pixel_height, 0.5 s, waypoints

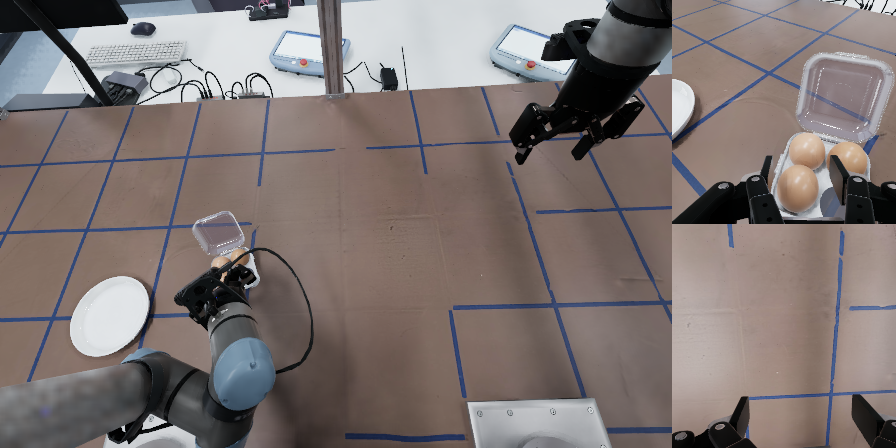R 333 404 296, 6 99 -14, 100 -6 1, 88. L -294 606 155, -50 62 61, 77 0 64, 52. Camera 694, -5 91 42, 100 5 0

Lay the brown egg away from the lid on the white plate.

L223280058500499500501
